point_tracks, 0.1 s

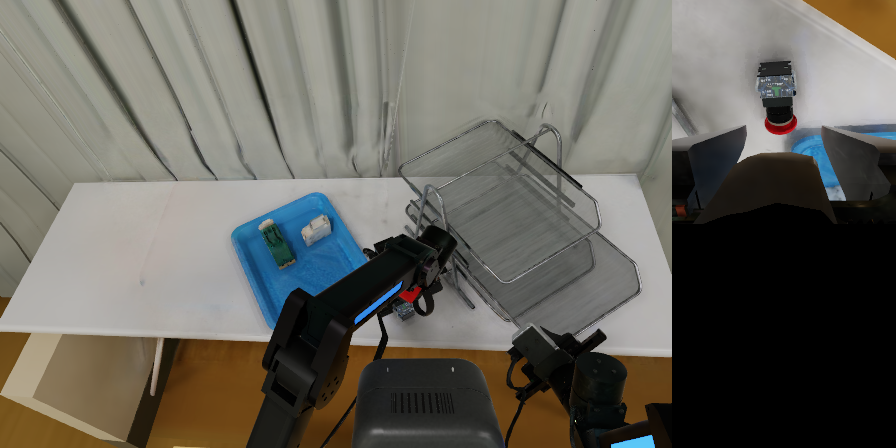R 357 201 845, -5 -41 91, -68 69 27, 27. L 129 144 969, -3 31 95, -91 38 -15, 62. Camera 956, -14 -59 -80
0: (573.7, 387.4, 0.736)
1: (550.0, 330.0, 0.839)
2: (529.0, 346.5, 0.851)
10: (410.5, 284.3, 0.855)
11: (382.0, 303.6, 0.963)
12: (418.2, 287.3, 0.975)

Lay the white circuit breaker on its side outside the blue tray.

0: (572.2, 389.7, 0.737)
1: (546.8, 333.6, 0.843)
2: (525.8, 350.9, 0.854)
10: (387.8, 273.0, 0.861)
11: (358.5, 285.3, 0.975)
12: (402.6, 277.7, 0.980)
